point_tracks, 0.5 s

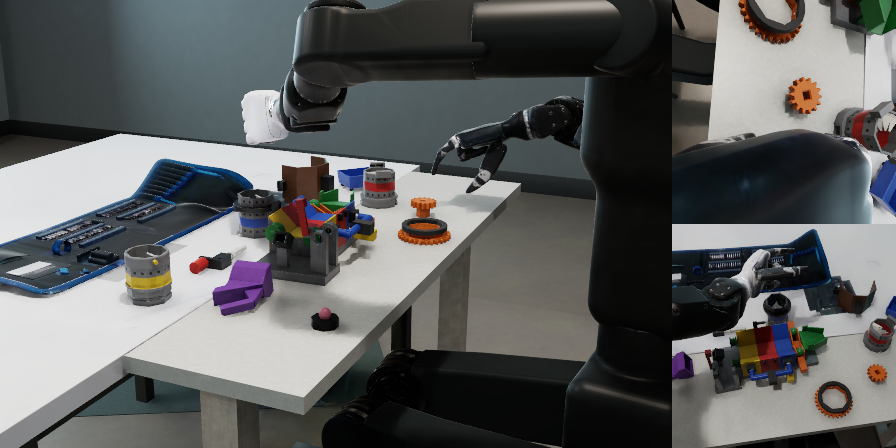R 214 -78 1586, -47 88 8, -85 -48 21, 63, tips -34 77 169, -36 156 179, -33 94 115, -52 95 113, -70 99 108. L -88 -202 1447, 30 -29 91, -93 12 34, 80, tips 2 75 166, 4 169 177, 14 99 111, 32 102 111, 50 107 111. Camera 466, 0 -95 -30
0: (486.3, 122.3, 1.577)
1: (474.5, 191.8, 1.578)
2: (434.2, 170.4, 1.595)
3: (-0.034, 0.077, 0.169)
4: (-0.036, 0.156, 0.179)
5: (-0.033, 0.094, 0.115)
6: (-0.052, 0.095, 0.113)
7: (-0.070, 0.099, 0.108)
10: (255.4, 114.8, 1.338)
11: (255.7, 107.1, 1.464)
12: (310.7, 96.9, 1.430)
13: (0.002, 0.075, 0.166)
14: (0.004, 0.169, 0.177)
15: (0.014, 0.099, 0.111)
16: (0.032, 0.102, 0.111)
17: (0.050, 0.107, 0.111)

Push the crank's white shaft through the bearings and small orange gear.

0: (466.7, 136.6, 1.653)
1: (460.0, 184.8, 1.572)
2: (419.9, 177.4, 1.616)
10: (255.3, 114.9, 1.338)
11: (254.4, 107.3, 1.465)
12: (312.0, 96.6, 1.429)
14: (0.004, 0.169, 0.178)
